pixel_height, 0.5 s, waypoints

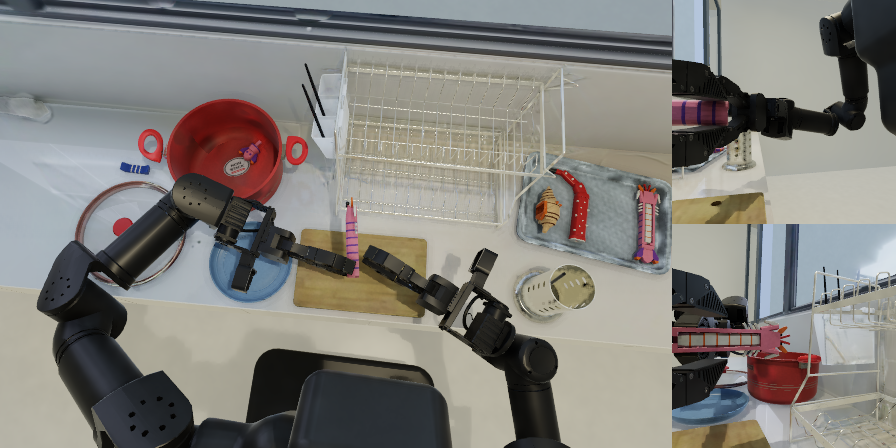R 66 826 187, -85 0 52, 2 100 4, 49. L 23 830 164, 95 -1 -31, 2 100 3, 29. Camera 1019, 0 96 29, 100 0 0

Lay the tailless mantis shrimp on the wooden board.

R436254221509483451512 L350268172486486519471
